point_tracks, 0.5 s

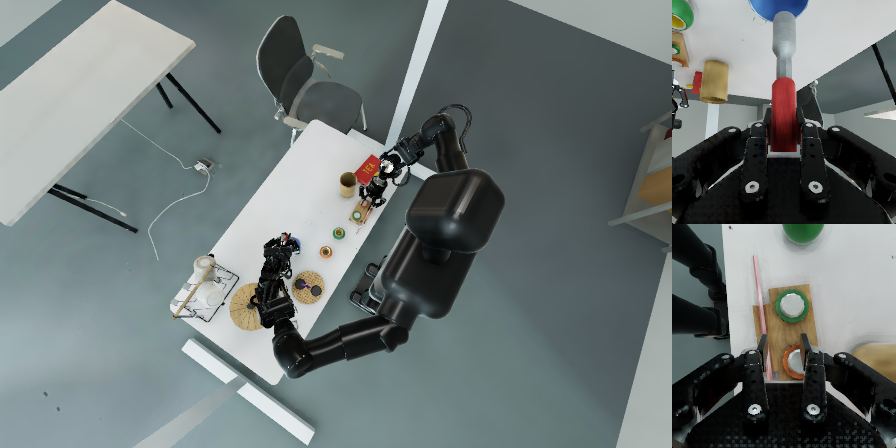R 144 -88 1304, -29 60 75, -80 -58 16, 37. L -197 49 1071, 4 -57 82, -100 -8 0, 26. Camera 1297, 0 -30 -95
0: (376.2, 188.1, 1.215)
1: (371.0, 209.0, 1.300)
2: (361.4, 202.2, 1.309)
10: (279.4, 257.0, 0.973)
11: (280.1, 236.0, 1.071)
12: (291.8, 237.0, 1.071)

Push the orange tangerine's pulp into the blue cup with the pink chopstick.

0: (382.5, 180.4, 1.225)
1: (378.6, 200.8, 1.315)
2: (368.7, 195.0, 1.323)
10: (279.8, 256.8, 0.974)
11: (283.1, 236.1, 1.072)
12: (289.7, 236.6, 1.072)
